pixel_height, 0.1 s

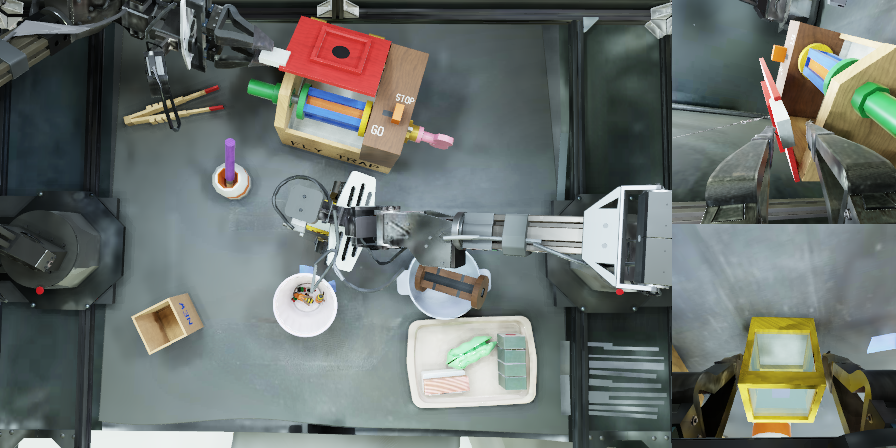R -14 876 63, -41 90 12, -28 0 -96, 64. L -99 704 287, 94 14 -32, -22 95 -22, 22. Camera 910, 0 100 6, 100 0 0

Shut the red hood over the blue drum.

R327220034500500500501 L267063184515500496499
